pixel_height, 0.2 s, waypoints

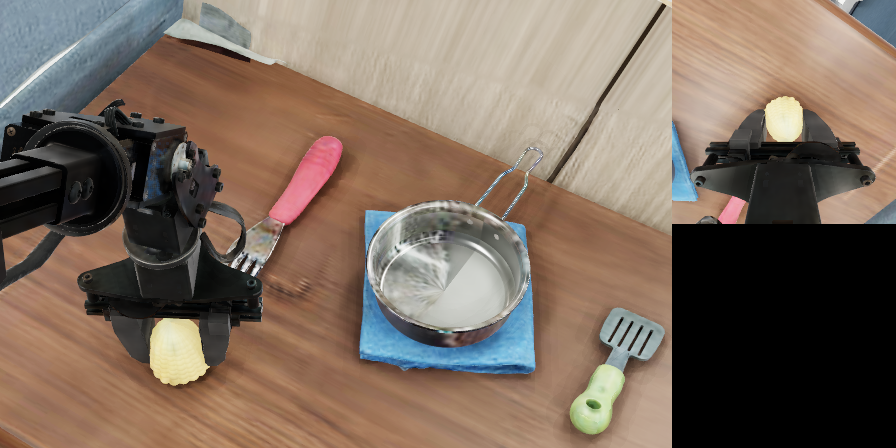R -93 557 356, -1 100 1, -100 -1 4, 31. Camera 579, 0 78 62, 100 0 0

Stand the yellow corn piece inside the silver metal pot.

R178333025500500500469
